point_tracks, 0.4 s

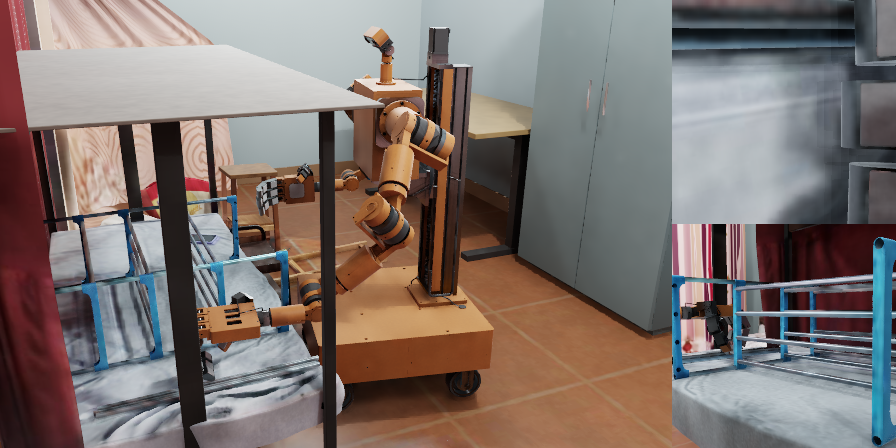R -180 -140 2566, 23 22 -95, 56 -83 -6, 114, tips -130 -31 146, -225 -161 109, -204 -194 105, -174 -219 94. L -320 348 1730, 3 83 56, -48 50 -72, 35, tips -134 61 127, -131 103 125, -106 129 125, -82 153 112. Base. Camera 964, 0 -94 -34
0: (286.1, 183.9, 2.679)
1: (281.4, 202.8, 2.570)
2: (300.1, 174.8, 2.562)
3: (-0.130, -0.031, 0.146)
4: (-0.225, -0.161, 0.109)
5: (-0.204, -0.194, 0.105)
6: (-0.174, -0.219, 0.094)
10: (210.2, 320.3, 1.663)
11: (210.2, 360.5, 1.710)
12: (222.8, 347.0, 1.750)
13: (-0.134, 0.061, 0.127)
14: (-0.131, 0.103, 0.125)
15: (-0.106, 0.129, 0.125)
16: (-0.082, 0.153, 0.112)
base: (0.000, 0.000, 0.000)

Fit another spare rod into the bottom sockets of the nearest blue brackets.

0: (286.1, 183.9, 2.679)
1: (281.5, 202.7, 2.570)
2: (300.1, 174.9, 2.562)
3: (-0.131, -0.031, 0.146)
4: (-0.225, -0.161, 0.110)
5: (-0.203, -0.194, 0.105)
10: (218.0, 319.5, 1.670)
11: (217.7, 359.0, 1.719)
12: (230.0, 345.9, 1.757)
16: (-0.083, 0.154, 0.111)
